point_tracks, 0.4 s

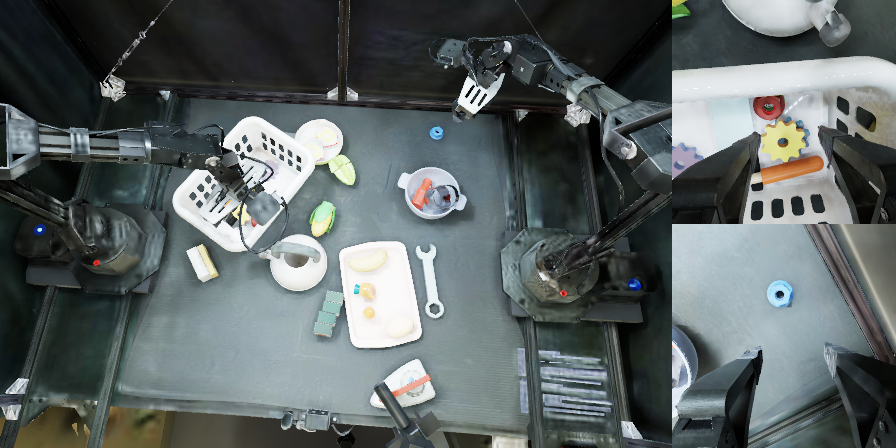R 285 -257 973, -17 23 96, 57 -77 29, 48. L -191 -22 917, 11 47 88, -60 73 -32, 44. Camera 942, 0 -34 -94
0: (490.4, 79.8, 0.859)
1: (455.6, 119.9, 0.964)
2: (470.3, 98.8, 0.983)
10: (227.2, 182.2, 0.811)
11: (235.5, 224.8, 0.906)
12: (255.7, 202.8, 0.927)

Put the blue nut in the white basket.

0: (488.3, 88.7, 0.882)
1: (451.3, 125.2, 0.986)
2: (463.9, 102.7, 1.006)
10: (216.3, 178.4, 0.755)
11: (228.0, 224.1, 0.850)
12: (249.8, 200.0, 0.870)
